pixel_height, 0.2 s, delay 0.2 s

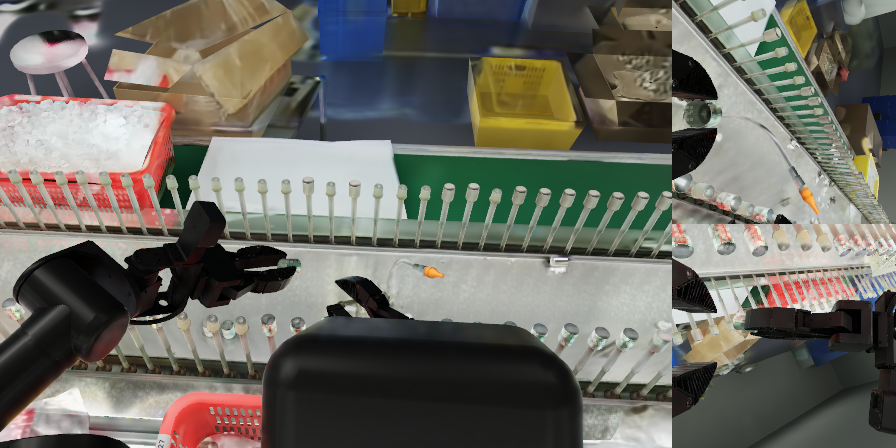R 11 682 460, -59 15 79, 26 -89 36, 44. L -85 708 537, 73 48 49, 54 3 -84, 26. Camera 1063, 0 75 67, 100 0 0

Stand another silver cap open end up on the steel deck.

R351305387489500492501 L268262316493509520490
